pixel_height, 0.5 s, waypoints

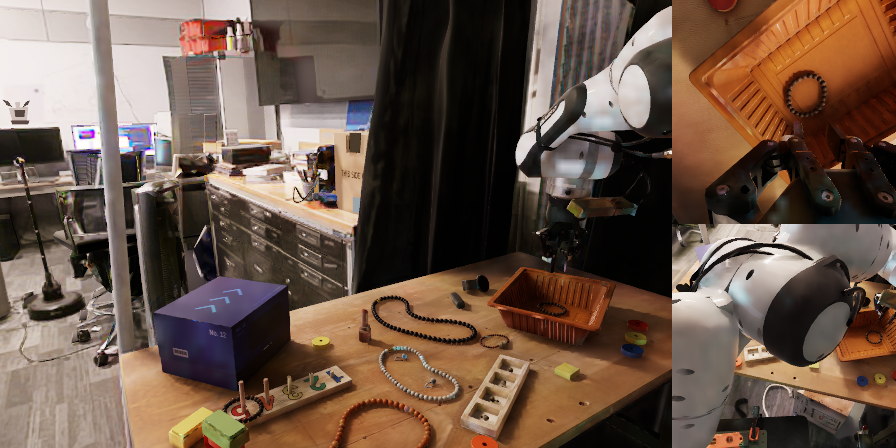R 493 359 956, -3 100 3, -96 -2 -28, 24. Camera 466, -1 25 97, 100 3 0

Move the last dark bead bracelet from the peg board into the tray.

R497285117499535510499
